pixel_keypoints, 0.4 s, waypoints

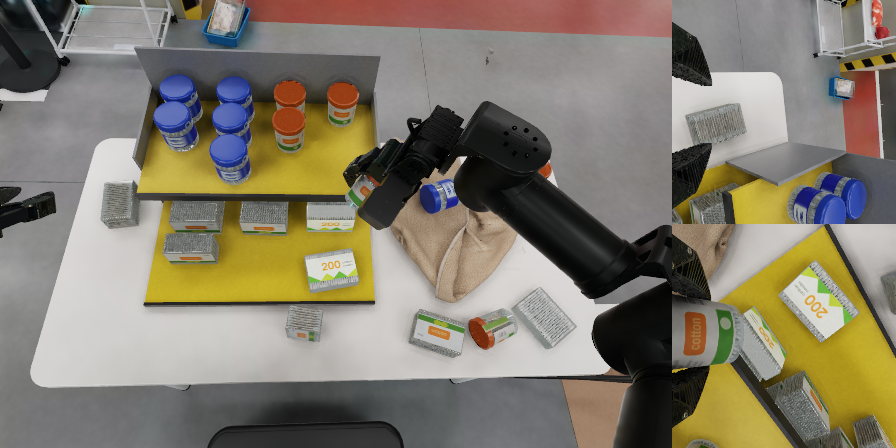R 56 -57 779, -31 23 92, -80 -59 -12, 60. L -519 -52 693, 4 -34 94, 99 13 1, 55. Camera 866, 6 -44 -89

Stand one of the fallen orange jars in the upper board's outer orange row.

R531385520527402524508392528 L145488500
